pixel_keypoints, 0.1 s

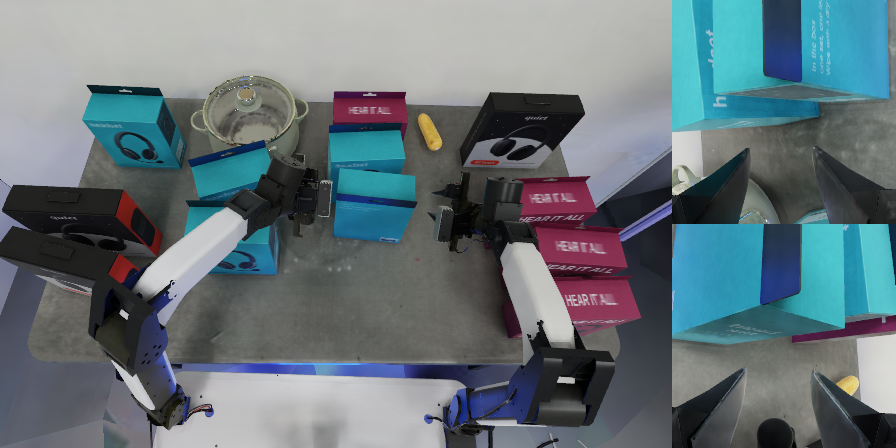R 217 -45 877, -46 -28 84, 10 -96 -26, 41. L -45 -71 875, 40 -18 90, -8 97 23, 40. Camera 945, 4 -44 -90

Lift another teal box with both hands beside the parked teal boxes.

R630488528589486523593451526 L459462533486469527488434528
